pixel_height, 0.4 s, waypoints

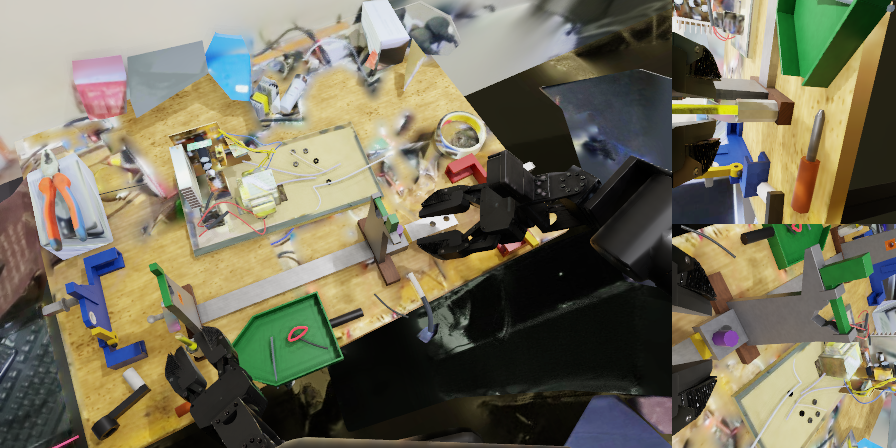R 146 744 324, -76 64 10, 13 0 99, 41. L -215 735 127, -58 50 64, -74 0 -67, 20. Camera 823, 0 91 41, 100 0 0

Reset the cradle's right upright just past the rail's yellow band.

R398232044500500500494 L191347087500500499507
